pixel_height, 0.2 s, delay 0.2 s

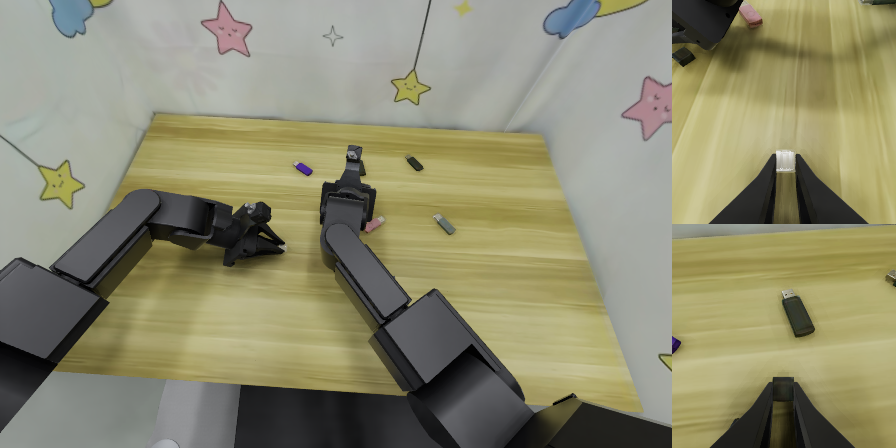R 38 534 376, 11 65 75, 99 1 -16, 15. L -106 534 243, 76 65 2, 4 -1 -100, 14. Base. Camera 547, 1 88 48, 100 -1 0

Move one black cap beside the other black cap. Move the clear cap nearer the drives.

R350191013500500500485 L279247014500501500486
